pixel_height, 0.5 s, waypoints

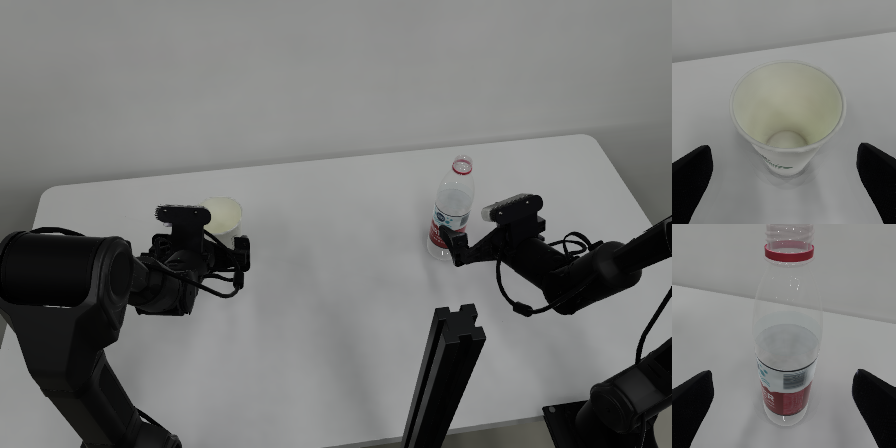R 222 691 587, -41 37 83, 90 -1 44, 100. L -207 729 576, 5 56 83, 100 0 -6, 100. Camera 834, 0 77 64, 100 0 0

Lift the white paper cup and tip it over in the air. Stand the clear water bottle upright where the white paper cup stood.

R455206123501501500500 L219231078501501500500
